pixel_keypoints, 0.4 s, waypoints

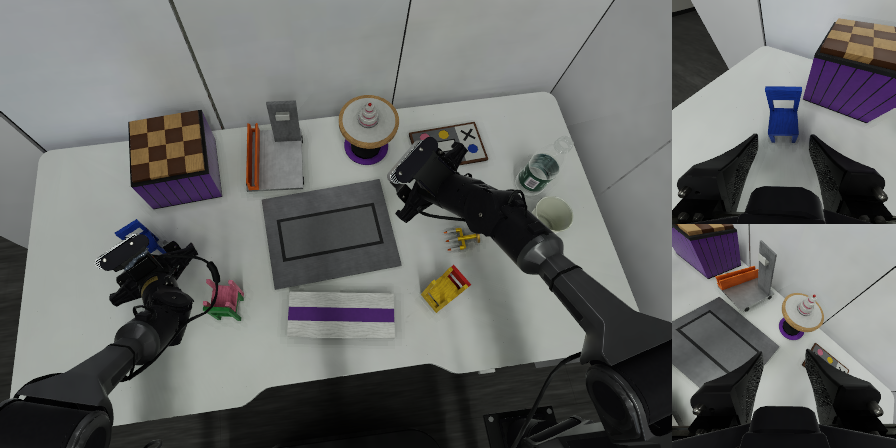R 125 -91 770, -39 -33 86, 64 -77 -1, 53. L -349 64 823, -47 -33 82, 80 -55 23, 66. Camera 860, 0 -37 -93

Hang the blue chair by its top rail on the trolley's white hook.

R612450500559445500583401500 L321579538332522532295558535
